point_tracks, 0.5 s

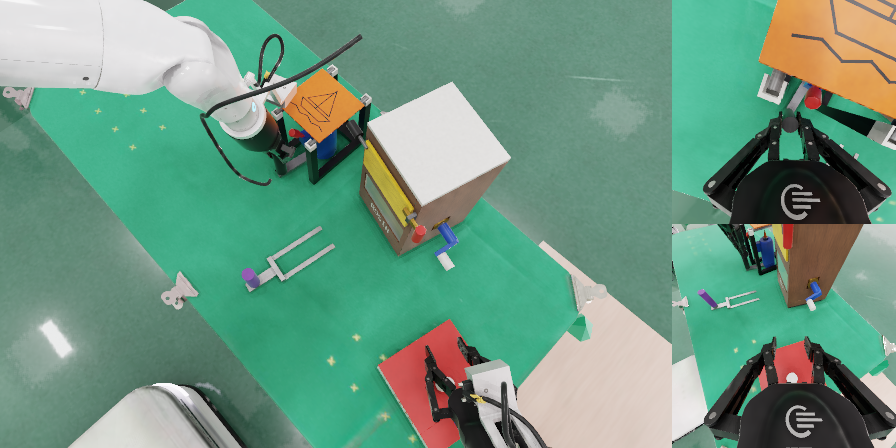R 171 196 699, -17 -46 87, 97 -22 7, 49. L -118 -142 928, 11 11 99, 90 41 -15, 24. Camera 895, 0 -34 -94
0: (479.5, 412.9, 0.594)
1: (424.1, 354.7, 0.696)
2: (466.1, 344.2, 0.701)
10: (263.2, 138.3, 0.810)
11: (288.4, 159.7, 0.925)
12: (269.5, 151.5, 0.932)

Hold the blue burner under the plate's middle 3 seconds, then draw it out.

0: (488.5, 438.9, 0.602)
1: (431.6, 386.2, 0.711)
2: (472.8, 374.3, 0.716)
10: (263.1, 138.3, 0.810)
11: (283.2, 157.4, 0.927)
12: (274.7, 153.7, 0.930)
